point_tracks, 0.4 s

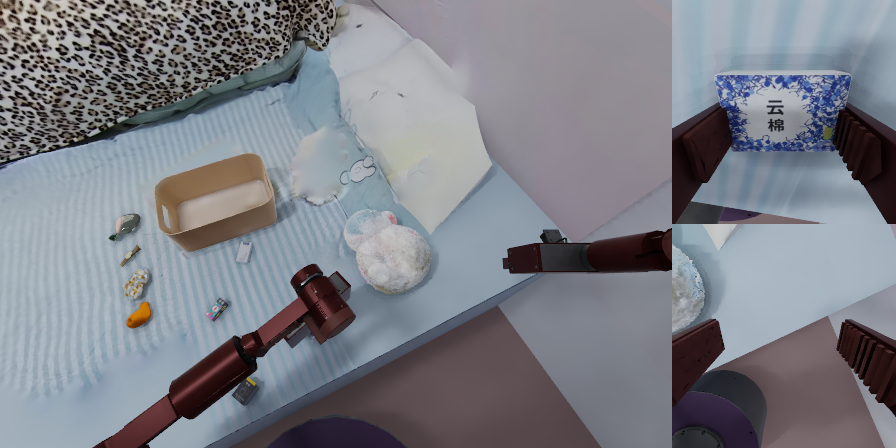R 380 77 629, 1 18 98, 100 0 -1, 76. L -43 234 756, 1 50 86, 75 -57 33, 54. Base. Head 0 60. Camera 784, 0 -50 -87
0: (573.2, 259.1, 0.511)
1: (504.6, 263.4, 0.630)
2: (553.8, 263.3, 0.629)
10: (314.3, 309.3, 0.652)
11: (329.5, 312.9, 0.768)
12: (305.4, 334.0, 0.743)
base: (0.000, 0.000, 0.000)
head: (0.001, 1.051)

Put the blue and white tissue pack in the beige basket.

0: (573.2, 259.1, 0.511)
1: (504.6, 263.4, 0.630)
2: (553.9, 263.2, 0.629)
10: (303.5, 290.9, 0.619)
11: (320.4, 298.8, 0.733)
12: (296.9, 318.1, 0.712)
head: (0.000, 1.051)
